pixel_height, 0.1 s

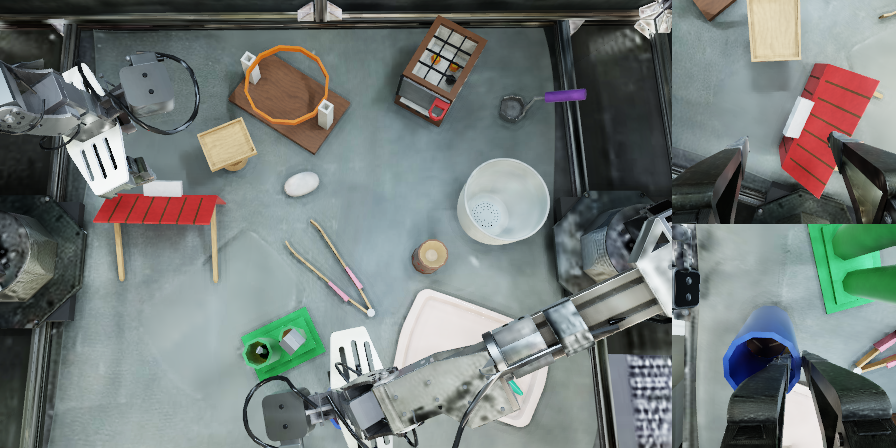R 26 727 -65, -21 98 -5, -20 1 98, 5. L -248 663 237, 24 97 10, 39 0 -92, 65. Camera 845, 2 98 21, 100 -2 0

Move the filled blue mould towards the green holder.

R349385096501500497495 L138152181500500500501
